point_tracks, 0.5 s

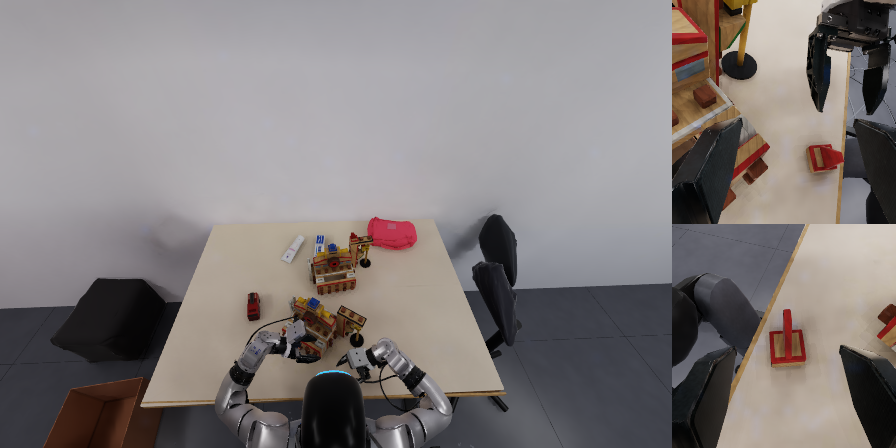R 21 475 829, -81 57 14, -36 -67 65, 57. L -65 391 827, 87 28 40, 25 46 -85, 63. Camera 1004, 1 -70 -72
0: (374.3, 355.6, 0.813)
1: (347.5, 387.8, 0.804)
2: (338.2, 362.3, 0.855)
10: (278.7, 345.0, 0.779)
11: (317.8, 360.5, 0.792)
12: (313.1, 337.6, 0.863)

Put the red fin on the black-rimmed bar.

0: (370.0, 357.6, 0.838)
1: (345.0, 390.3, 0.826)
2: (335.0, 365.3, 0.876)
10: (278.7, 344.9, 0.779)
11: (317.8, 360.7, 0.792)
12: (313.1, 337.5, 0.864)
